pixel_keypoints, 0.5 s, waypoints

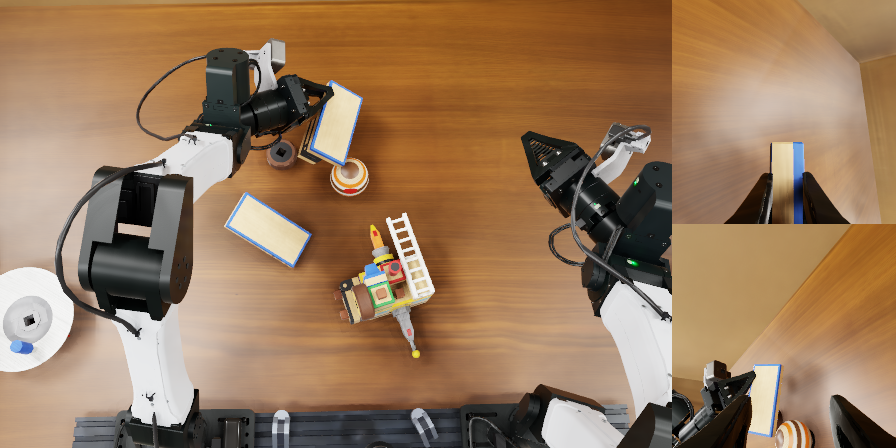R 271 -106 778, -44 -71 55, 51 31 80, 41. L -20 -207 914, 77 -35 53, 50 -16 -85, 15. Camera 903, 0 -31 -95

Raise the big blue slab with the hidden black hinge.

R740490526670392503672416506 L450365441519313430515322419
